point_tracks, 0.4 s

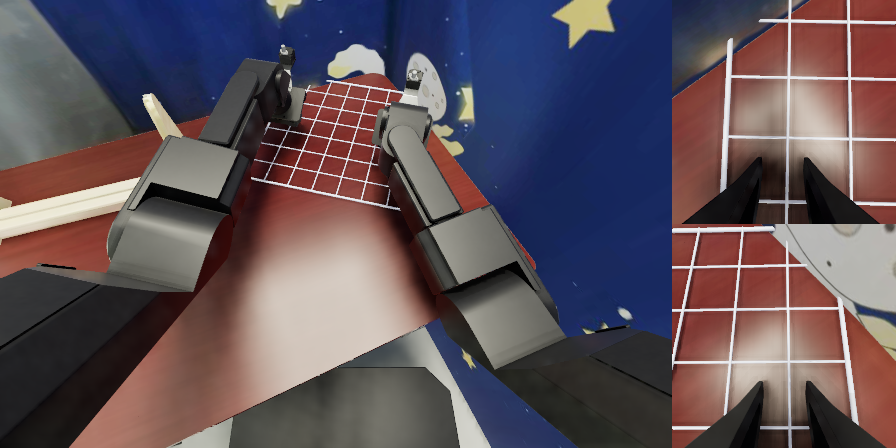R 135 -185 641, 15 -15 98, 97 23 -11, 32. L -105 -238 677, 11 4 99, 97 21 -12, 32. Base. Camera 476, 0 -51 -86
0: (403.0, 128.5, 0.524)
1: (387.1, 135.3, 0.644)
2: (411.2, 140.0, 0.638)
10: (272.6, 93.7, 0.557)
11: (300.6, 120.7, 0.673)
12: (278.7, 116.8, 0.680)
base: (0.000, 0.000, 0.000)

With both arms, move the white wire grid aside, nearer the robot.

0: (403.9, 130.5, 0.530)
1: (388.5, 136.1, 0.650)
2: (412.3, 140.7, 0.644)
10: (274.3, 93.9, 0.560)
11: (302.3, 120.0, 0.676)
12: (280.6, 116.4, 0.682)
